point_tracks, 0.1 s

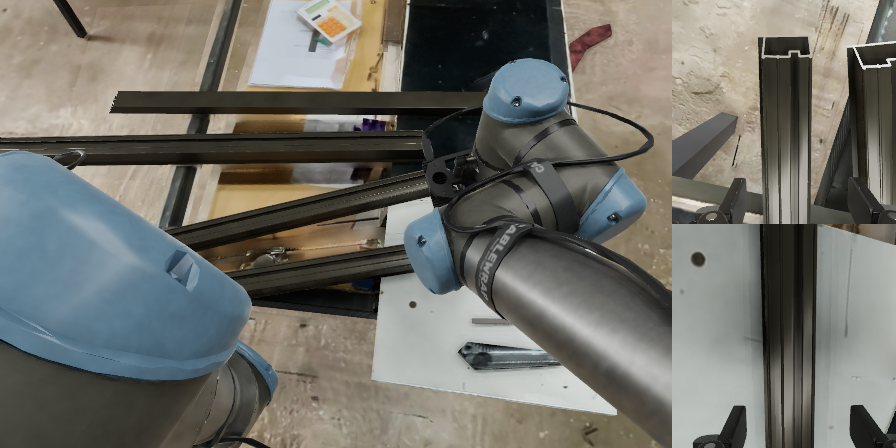R 219 10 749, 6 46 88, -14 -87 47, 69. L -428 109 741, 6 46 88, -14 -87 47, 69. Camera 751, -6 -46 -89
0: (491.4, 190.0, 0.643)
1: (482.3, 255.5, 0.728)
2: (466.5, 205.9, 0.770)
10: (12.2, 263.9, 0.635)
11: (66.7, 267.5, 0.762)
12: (59.5, 321.2, 0.720)

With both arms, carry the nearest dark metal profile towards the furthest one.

0: (490.8, 192.7, 0.647)
1: (481.8, 257.5, 0.732)
2: (466.1, 207.9, 0.774)
10: (15.1, 266.8, 0.640)
11: (68.7, 269.9, 0.767)
12: (61.6, 323.5, 0.725)
